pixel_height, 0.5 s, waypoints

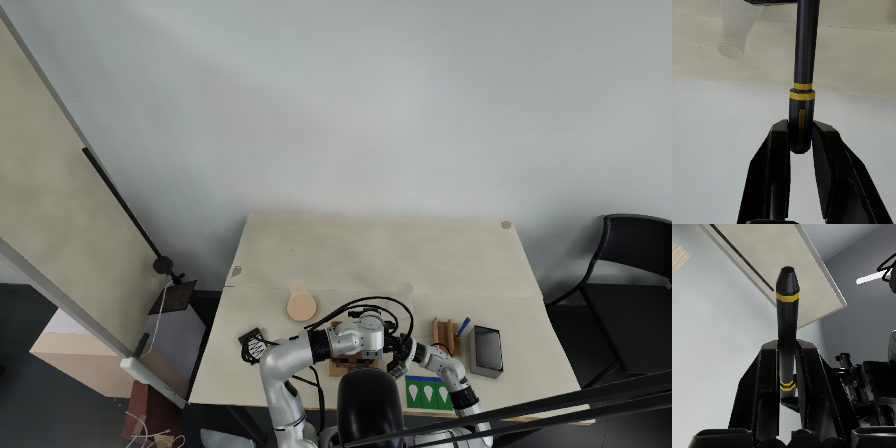R 99 851 379, -94 -21 26, -9 -60 -79, 9. L 88 787 419, 8 69 71, -100 8 4, 13. Camera 1077, 0 73 68, 100 1 0

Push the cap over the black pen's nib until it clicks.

R376336228501502501491 L373308296497503502487
